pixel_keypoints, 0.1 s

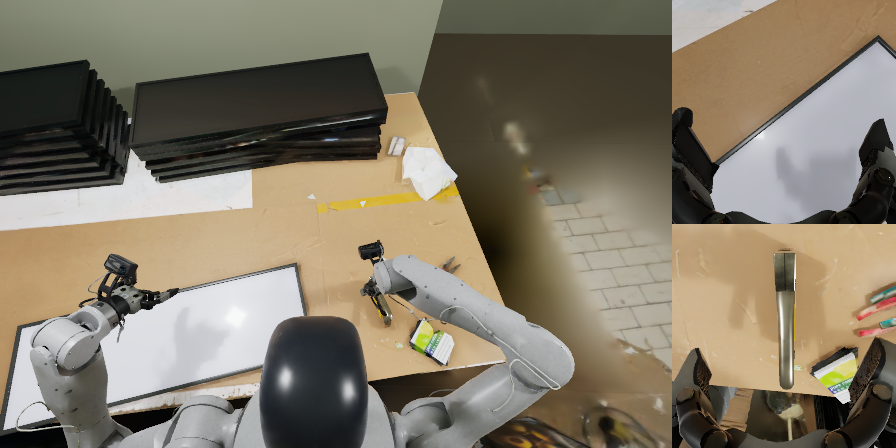R 137 193 1008, -4 30 95, 96 -25 12, 121. L -483 151 904, 33 -40 85, 92 34 -20, 121. Camera 1129, 0 -46 -89

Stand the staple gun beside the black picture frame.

R552587510529602512560588507
